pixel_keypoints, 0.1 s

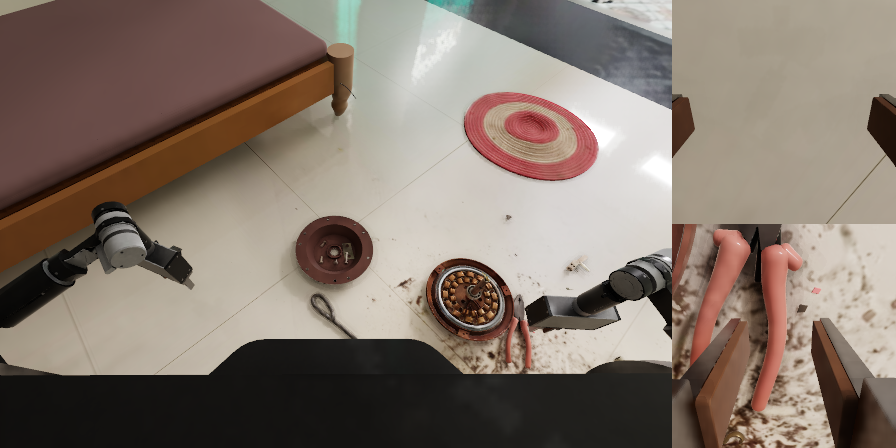R 506 259 796, 0 54 84, 100 5 -4, 26. L -411 144 830, 0 54 84, 92 32 -21, 73. Base. Camera 878, 0 -54 -84

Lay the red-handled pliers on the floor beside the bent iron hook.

R730634505690655504712657504 L321552500358593499327572501 B500500500
